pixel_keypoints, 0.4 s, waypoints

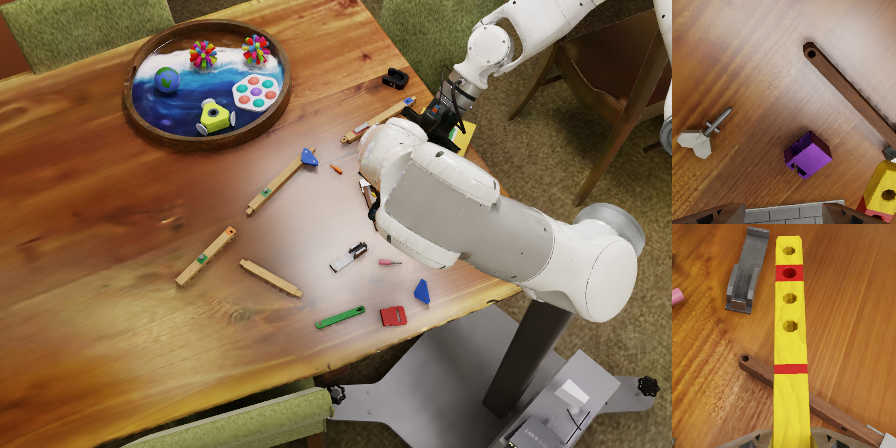R 148 -126 1320, -54 74 39, -72 -65 24, 12. L 119 -56 1250, 9 20 98, -87 -45 18, 27. Camera 1204, 0 -51 -86

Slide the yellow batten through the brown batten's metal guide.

R600324497570396498563387496 L558439503546455503570468504
